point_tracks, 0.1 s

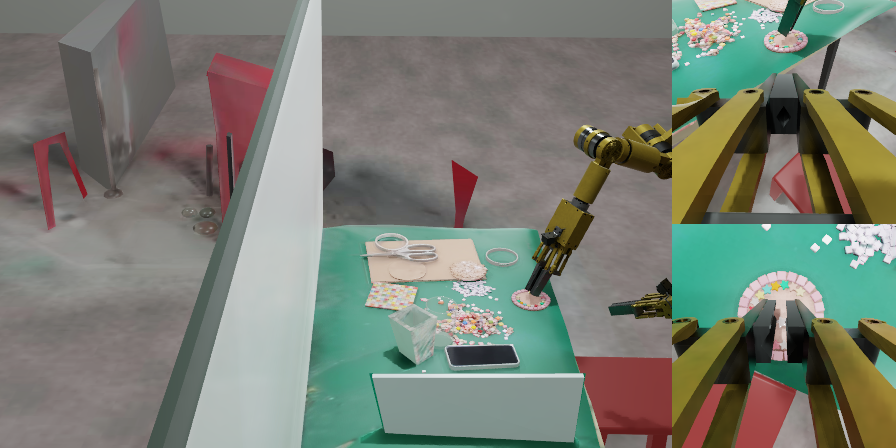R 486 156 2055, -40 87 27, -37 -43 82, 9. L 637 192 1896, -62 17 77, 71 -31 64, 0. Camera 1117, 0 -89 -46
0: (557.6, 245.2, 2.022)
1: (537.6, 290.6, 2.043)
2: (531.0, 284.9, 2.066)
10: (666.5, 303.8, 1.804)
11: (619.9, 307.4, 1.903)
12: (615.5, 310.6, 1.890)

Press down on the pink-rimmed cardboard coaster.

0: (557.6, 245.2, 2.022)
1: (537.1, 290.1, 2.045)
2: (531.5, 285.3, 2.065)
10: (646.9, 302.6, 1.842)
11: (602.3, 306.6, 1.940)
12: (597.9, 309.8, 1.927)
